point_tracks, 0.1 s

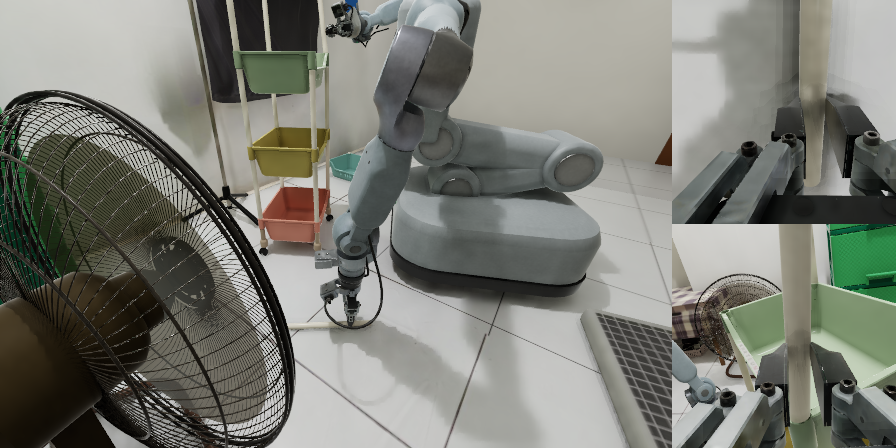R -38 -661 1001, -50 55 -66, -84 -16 51, 15. L 38 276 813, 0 87 49, -7 -49 87, 15. Camera 657, 0 -87 -50
0: (342.1, 28.6, 1.080)
1: (329.2, 31.4, 0.992)
2: (320.9, 33.2, 1.010)
10: (350.8, 290.0, 0.753)
11: (349.0, 317.7, 0.828)
12: (350.4, 327.5, 0.797)

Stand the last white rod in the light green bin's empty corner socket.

0: (343.7, 29.6, 1.079)
1: (329.1, 32.9, 0.994)
2: (324.2, 33.4, 1.004)
10: (350.8, 290.1, 0.753)
11: (349.2, 319.2, 0.823)
12: (350.2, 325.9, 0.802)
